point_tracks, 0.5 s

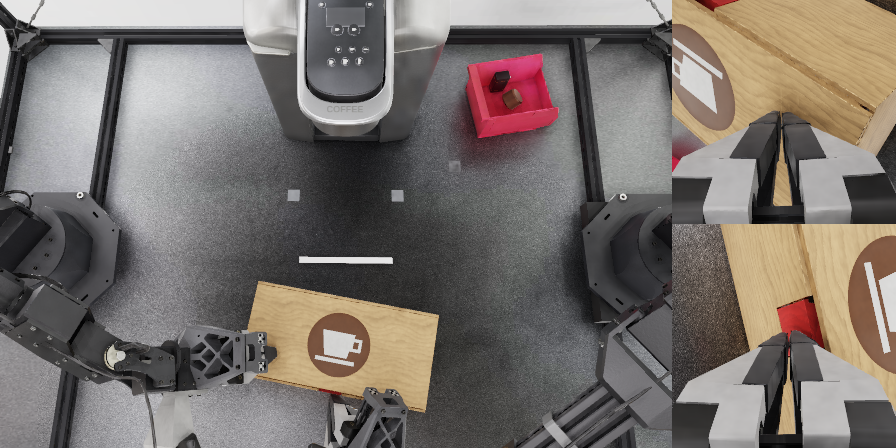R -2 237 685, -39 -37 85, 36 -90 -22, 0. L -89 171 677, 66 16 73, -74 23 63, 0. Camera 815, -2 -27 -96
0: (376.2, 473.5, 0.584)
1: (332.0, 409.6, 0.687)
2: (337.5, 397.0, 0.683)
10: (187.4, 357.4, 0.590)
11: (262.7, 355.3, 0.684)
12: (272.9, 354.2, 0.671)

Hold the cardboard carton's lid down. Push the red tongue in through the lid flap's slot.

0: (374.8, 492.7, 0.574)
1: (330.7, 424.1, 0.677)
2: (336.4, 411.6, 0.673)
10: (187.5, 357.3, 0.590)
11: (262.8, 355.1, 0.684)
12: (273.0, 354.0, 0.671)
